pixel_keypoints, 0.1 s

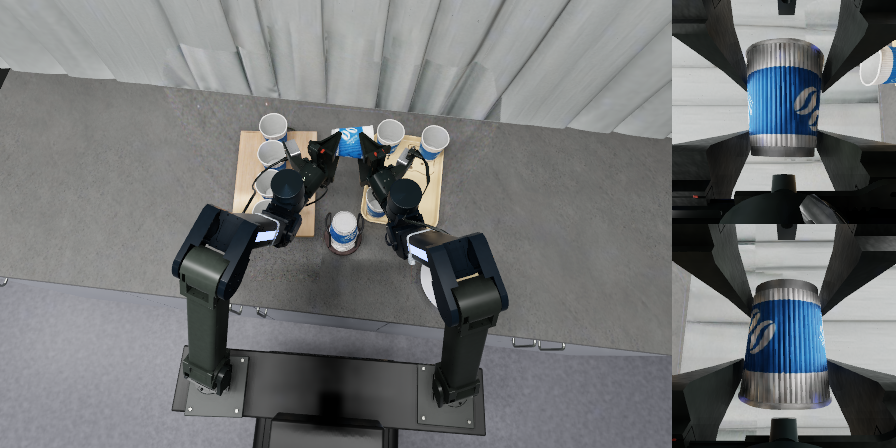R 58 -178 853, -44 -85 30, 0 -33 -94, 72. L 5 -183 854, 57 -78 27, 0 33 94, 59. Camera 1002, 1 -33 -94

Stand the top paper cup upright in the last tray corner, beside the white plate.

R550448500524398496526368504 L471439501502397515502361487
